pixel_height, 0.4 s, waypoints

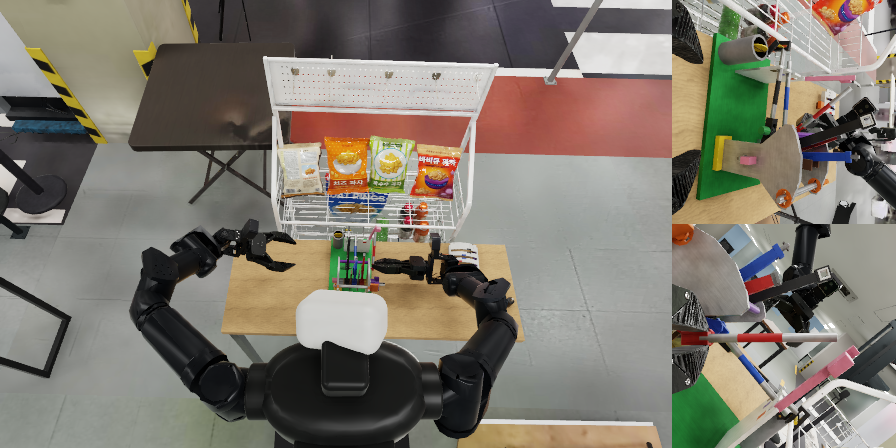R 144 1246 565, -100 -1 6, 4 63 78, 12. L -122 1209 587, 88 47 5, 5 0 -100, 80. Camera 1347, 1 86 50, 100 -1 0

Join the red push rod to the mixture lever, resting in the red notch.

R373266099500500500488 L297255138500500500501
